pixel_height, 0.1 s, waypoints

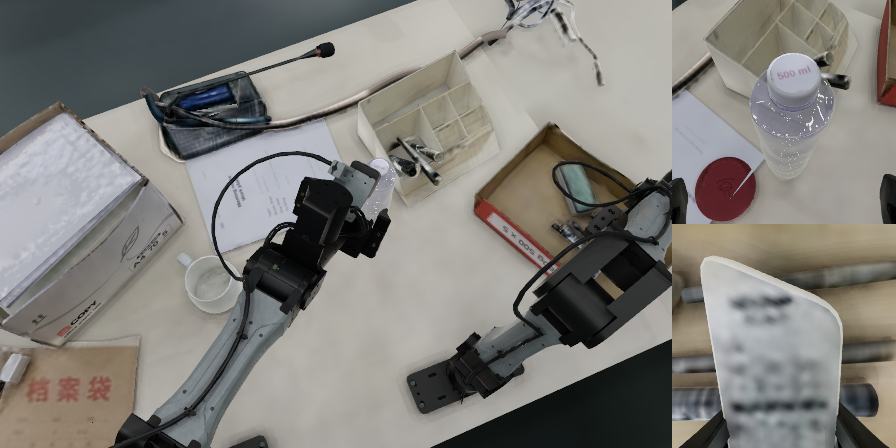R 489 1030 305, 9 99 7, 72 -2 -70, 47. L 29 848 323, 39 63 67, 87 -1 -49, 94. Camera 1082, 0 95 32, 100 0 0

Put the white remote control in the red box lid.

R604245046501500500494 L357197233501500500499
